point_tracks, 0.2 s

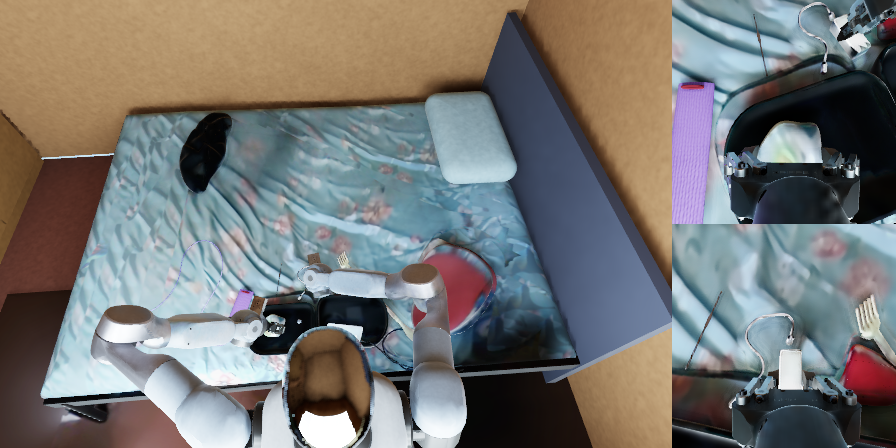R -75 237 1562, -7 23 97, 97 -19 11, 31. L -233 369 1473, 12 24 96, 96 24 -17, 84. Camera 1471, -1 -54 -84
0: (317.4, 282.3, 1.446)
1: (310.2, 286.5, 1.559)
2: (323.1, 283.8, 1.565)
10: (262.7, 325.0, 1.357)
11: (285.5, 328.8, 1.464)
12: (259.2, 320.9, 1.482)

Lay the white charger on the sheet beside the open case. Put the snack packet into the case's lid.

0: (317.4, 283.2, 1.452)
1: (314.3, 286.5, 1.568)
2: (319.3, 285.4, 1.570)
10: (262.7, 325.3, 1.363)
11: (280.2, 327.4, 1.474)
12: (264.2, 322.4, 1.485)
